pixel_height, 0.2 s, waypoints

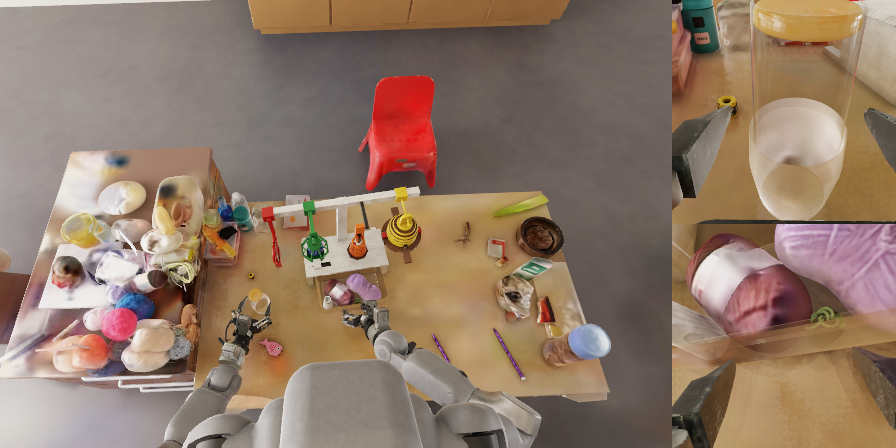R 51 1417 389, -34 74 59, 94 27 20, 80. L -283 1365 407, 22 26 94, 97 0 -23, 85. Camera 1451, -1 89 46, 100 1 0

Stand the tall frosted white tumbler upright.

R352300035500501500501 L259300087500500500501
